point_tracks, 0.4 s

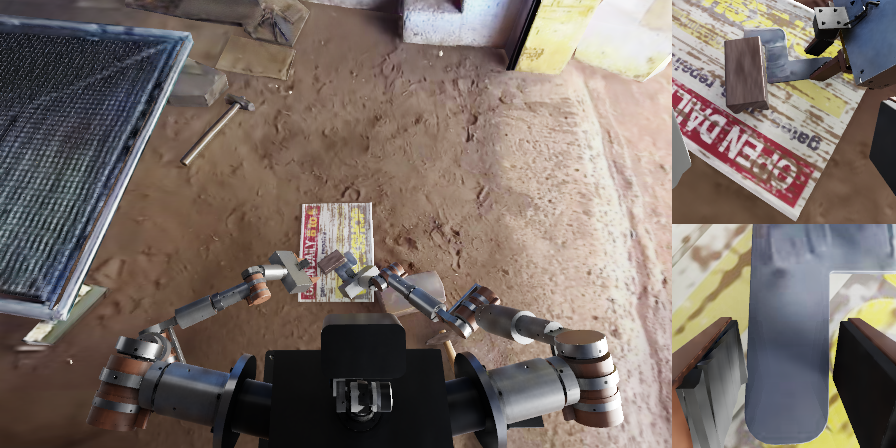R 53 220 1603, -31 9 95, 78 -54 31, 36. L -94 164 1444, 55 7 83, 54 73 -42, 72. Camera 1543, -1 -50 -87
0: (360.9, 281.6, 1.489)
1: (344.2, 284.6, 1.594)
2: (355.2, 276.3, 1.612)
10: (287.1, 271.7, 1.345)
11: (316.1, 281.1, 1.425)
12: (302.7, 260.6, 1.464)

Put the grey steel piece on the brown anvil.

0: (361.6, 277.9, 1.442)
1: (347.9, 278.4, 1.552)
2: (351.9, 275.3, 1.558)
10: (287.1, 271.7, 1.345)
11: (316.0, 281.1, 1.425)
12: (302.7, 260.7, 1.464)
